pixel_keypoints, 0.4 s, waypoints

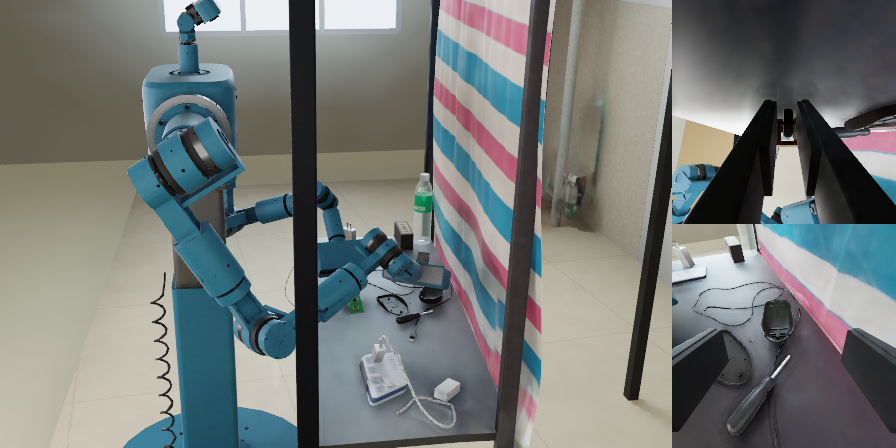R 220 133 1876, 30 16 94, 94 13 -32, 72. L 37 187 2029, 20 84 -51, 97 -8 25, 12. Camera 890, 0 -94 -34

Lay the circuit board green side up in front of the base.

R580574500571577500608585500 L501537512523592514497596510
